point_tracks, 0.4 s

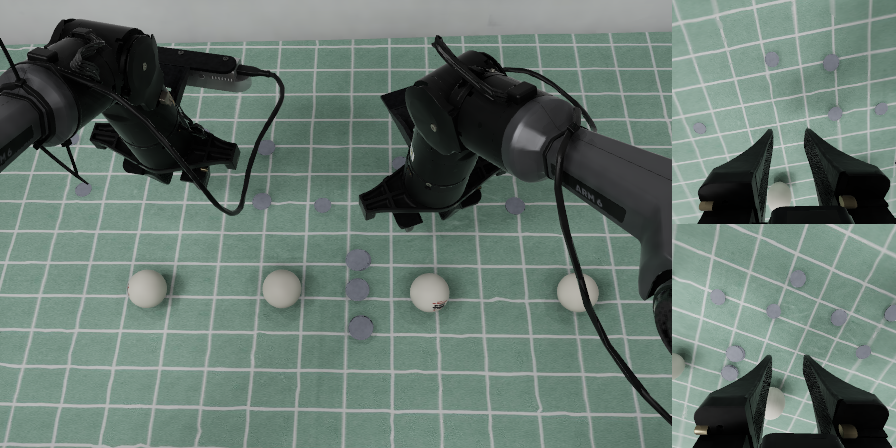R 93 -13 723, 1 37 93, 94 -32 11, 36. L -162 -54 746, 7 33 94, 98 16 -13, 34. Camera 689, -4 -47 -88
0: (440.2, 158.8, 0.612)
1: (400.7, 220.0, 0.720)
2: (450.5, 203.0, 0.726)
10: (149.3, 121.0, 0.633)
11: (209.3, 177.5, 0.743)
12: (161.2, 169.9, 0.750)

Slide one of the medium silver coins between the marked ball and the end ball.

0: (537.7, 128.7, 0.632)
1: (486.4, 194.4, 0.739)
2: (537.2, 185.0, 0.742)
10: (234.2, 136.7, 0.650)
11: (280.5, 193.6, 0.758)
12: (235.1, 181.4, 0.767)
